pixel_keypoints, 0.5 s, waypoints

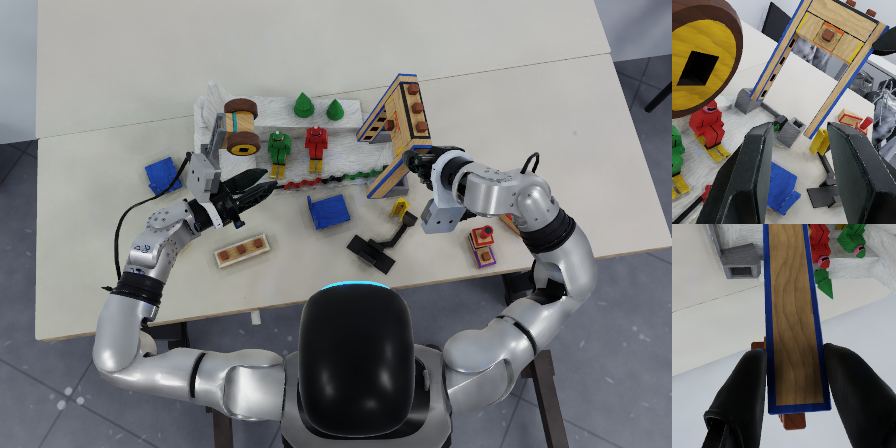R 122 -101 863, -38 -33 86, -92 6 -38, 31. L -109 -69 888, 84 -48 27, 53 58 -62, 30. Camera 1013, 0 -31 -95

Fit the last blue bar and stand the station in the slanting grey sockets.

R624429502593394498572394506 L361489500439448498423420501
